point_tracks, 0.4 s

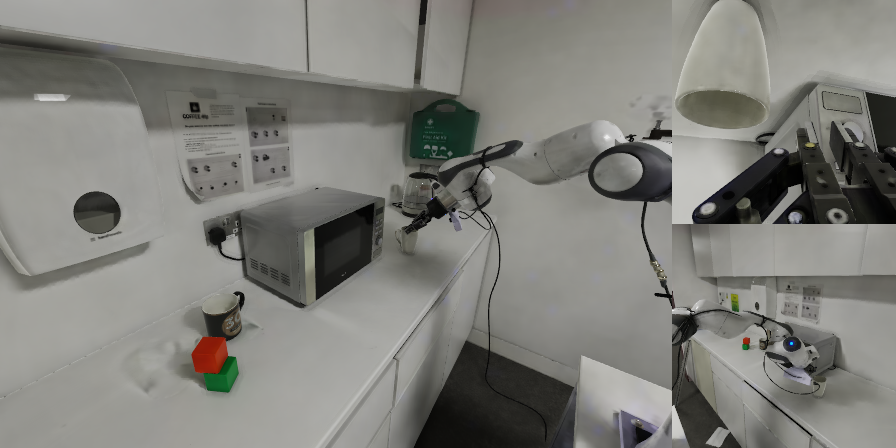R 277 24 1112, -66 60 46, -33 32 -89, 16. Camera 549, 0 -93 -36
0: (433.5, 210.9, 1.057)
1: (408.5, 228.6, 1.128)
2: (407.6, 231.8, 1.096)

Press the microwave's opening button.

0: (432.7, 220.5, 1.036)
1: (405.5, 236.8, 1.100)
2: (405.0, 238.8, 1.082)
